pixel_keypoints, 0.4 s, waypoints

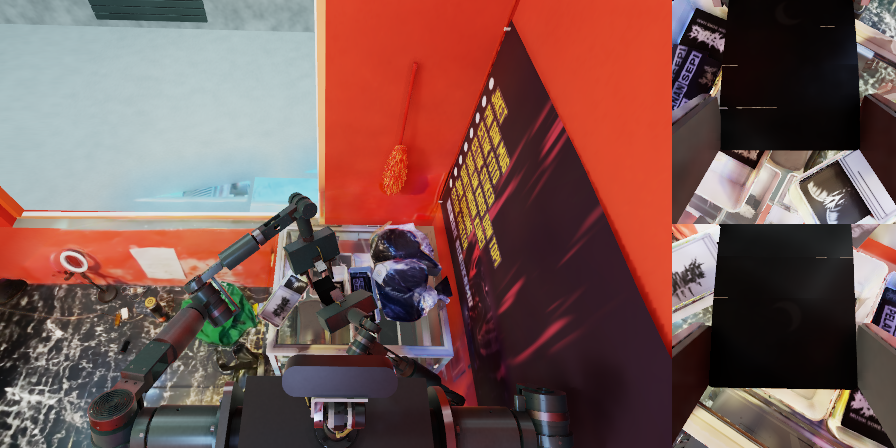R -8 237 1218, -33 -2 94, 87 -40 29, 62. L -46 173 1247, 22 84 50, -87 40 -29, 62. Camera 1291, 3 -57 -82

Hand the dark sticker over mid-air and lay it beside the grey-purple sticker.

R511629500487625501508608499 L476536500472592498499573502
